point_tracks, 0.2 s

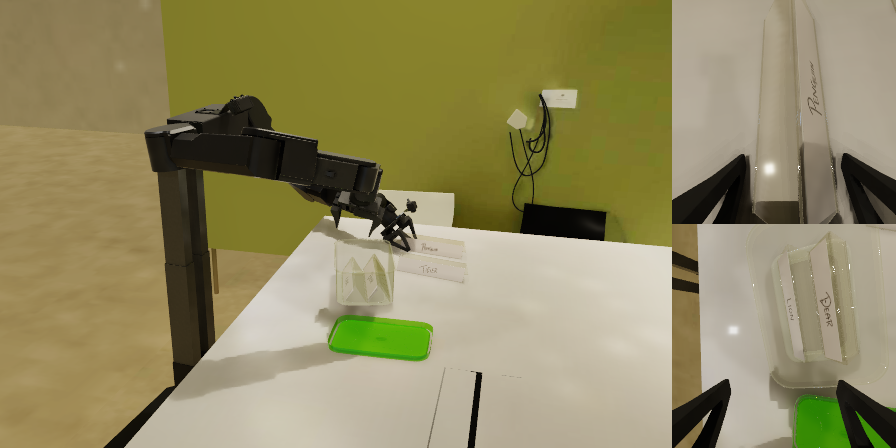R 46 10 1739, -16 79 60, 96 26 -9, 83. L 236 63 2144, 66 75 -3, -40 32 -86, 75. Camera 807, 0 -94 -34
0: (362.5, 189.8, 1.667)
1: (334.8, 222.6, 1.744)
2: (373.3, 233.1, 1.734)
10: (385.6, 215.4, 2.147)
11: (405.8, 249.1, 2.103)
12: (415.0, 238.8, 2.185)

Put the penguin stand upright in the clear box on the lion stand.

0: (362.6, 189.8, 1.667)
1: (334.8, 222.6, 1.744)
2: (373.5, 233.2, 1.734)
10: (385.4, 217.0, 2.150)
11: (405.3, 250.9, 2.108)
12: (414.2, 240.8, 2.188)
